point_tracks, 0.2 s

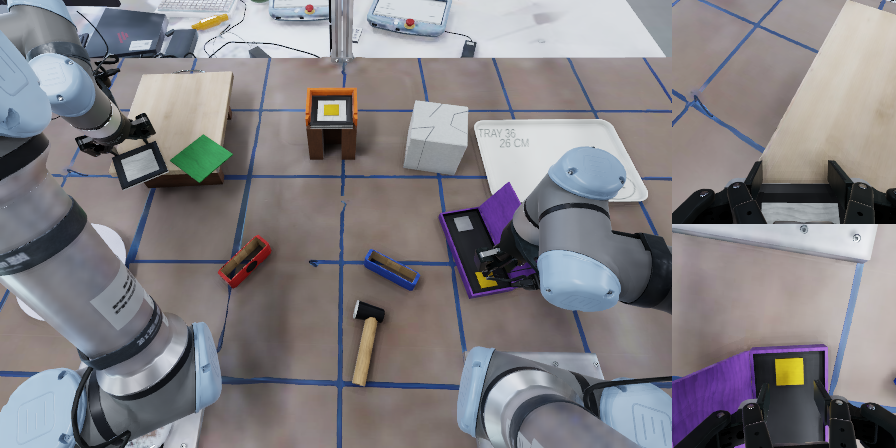R 321 89 699, 1 49 87, -98 16 -7, 44. L -470 -180 798, -22 8 97, 87 -44 24, 62. Camera 725, -1 -49 -87
0: (524.0, 241.3, 0.595)
1: (512.0, 265.6, 0.702)
2: (481.6, 271.1, 0.697)
10: (108.5, 126.8, 0.682)
11: (148.0, 138.3, 0.808)
12: (111.5, 152.2, 0.789)

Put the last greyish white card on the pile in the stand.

0: (524.0, 241.2, 0.595)
1: (512.0, 265.6, 0.702)
2: (481.6, 271.0, 0.697)
10: (105.9, 123.7, 0.674)
11: (140.4, 138.0, 0.797)
12: (115.4, 147.3, 0.784)
